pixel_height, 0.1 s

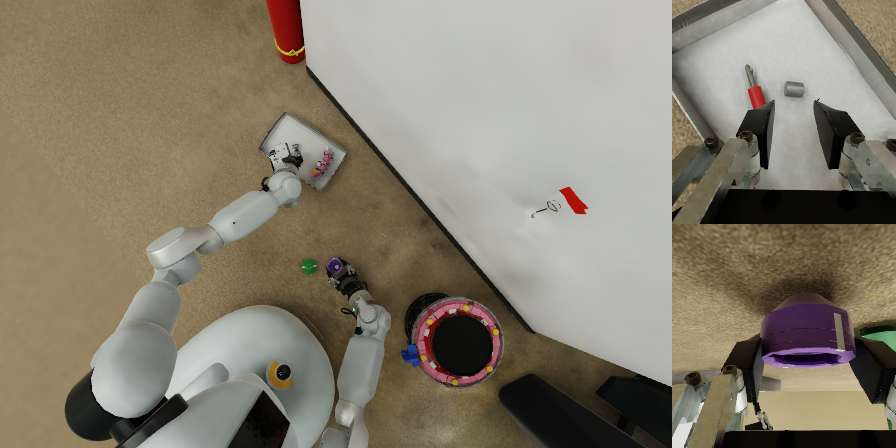R -7 1243 -75, -43 70 57, -80 0 -61, 58. L -160 1199 346, -2 80 61, 93 -20 30, 34. Camera 1267, 0 100 6, 100 0 0

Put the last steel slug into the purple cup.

R334264024500500500487 L293151064500500500501
